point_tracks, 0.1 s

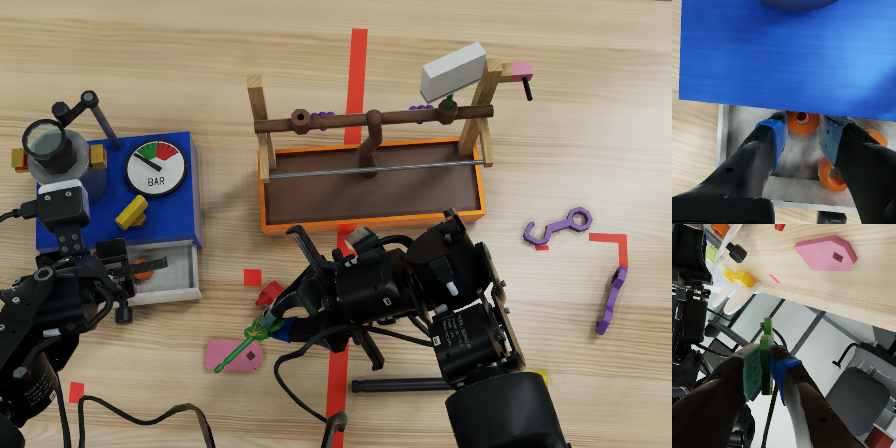R -67 98 824, -84 31 44, 48 81 35, 4. L -260 44 921, -10 -13 99, 98 -20 7, 21. Camera 910, 0 -33 -94
0: (373.0, 290.0, 0.770)
1: (262.0, 313.9, 0.820)
2: (274.2, 332.3, 0.828)
10: (77.2, 286.5, 0.803)
11: (118.3, 260.1, 0.923)
12: (81.5, 267.6, 0.920)

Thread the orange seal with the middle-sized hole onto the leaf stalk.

0: (372.9, 290.1, 0.770)
1: (262.9, 315.4, 0.820)
2: (273.2, 330.8, 0.827)
10: (69.2, 287.2, 0.777)
11: (102.1, 262.8, 0.896)
12: (83.4, 266.7, 0.895)
